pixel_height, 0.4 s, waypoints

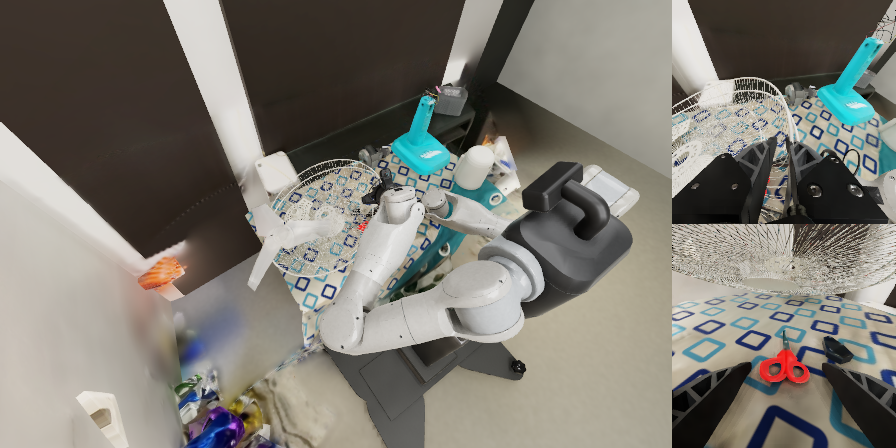R 129 978 625, -89 45 -5, -6 0 100, 82. L 141 775 636, -7 61 79, 97 -13 19, 11. Camera 996, 0 84 54, 100 0 0

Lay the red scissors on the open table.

R365227007500500500501 L380189221500500500489
